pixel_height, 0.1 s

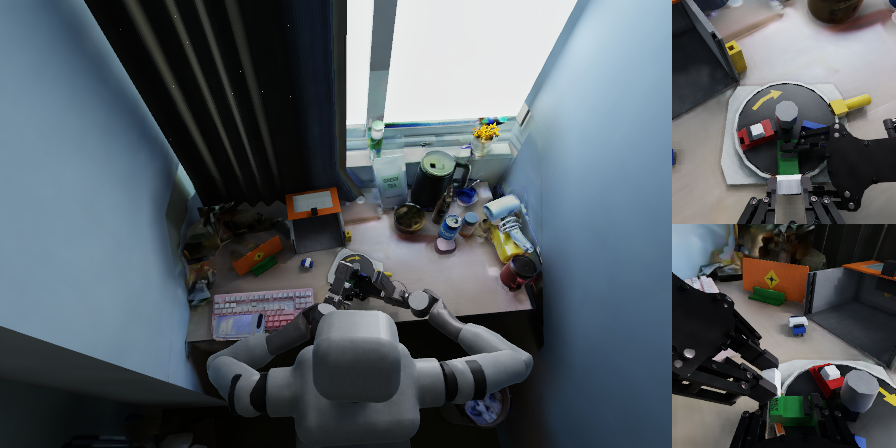R 25 1300 495, -88 28 38, 39 0 92, 41. L 9 1261 474, 30 69 65, 91 -1 -42, 23. Camera 1335, -2 87 50, 100 2 0

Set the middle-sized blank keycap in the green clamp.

R351284035500500500489 L349282068501500500497
